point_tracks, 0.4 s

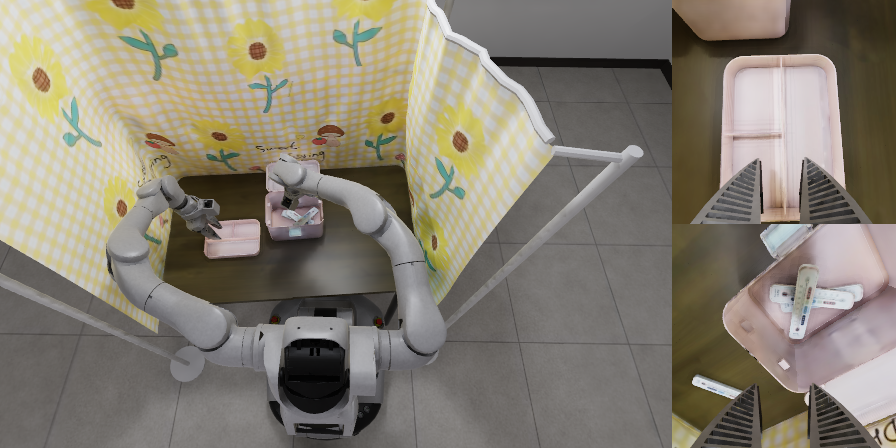R -80 -111 1456, 22 13 97, -85 -47 25, 49. L -457 32 1497, 25 43 86, 7 88 -47, 40. Camera 1425, 1 -47 -88
0: (305.3, 187.5, 1.340)
1: (322.3, 198.7, 1.447)
2: (307.1, 190.5, 1.464)
10: (200.8, 218.5, 1.393)
11: (217.5, 239.3, 1.483)
12: (218.6, 225.6, 1.511)

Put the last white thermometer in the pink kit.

0: (323.1, 186.1, 1.356)
1: (340.1, 194.4, 1.464)
2: (322.1, 188.9, 1.481)
10: (200.8, 218.5, 1.393)
11: (217.5, 239.3, 1.483)
12: (218.6, 225.5, 1.511)
